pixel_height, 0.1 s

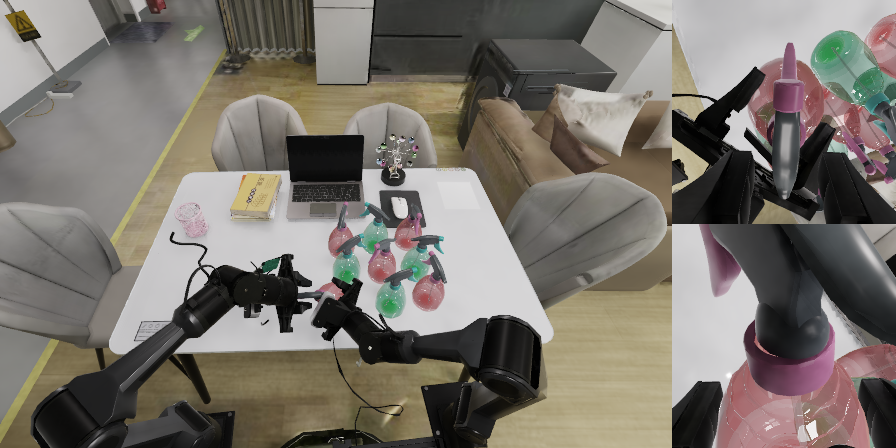R -19 727 388, -49 43 76, 49 -59 65, 69. L -70 645 348, 50 79 35, -3 -39 92, 33. Camera 864, 0 75 66, 100 0 0

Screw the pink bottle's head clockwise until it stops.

R329296137500500500479 L308294208500498500499
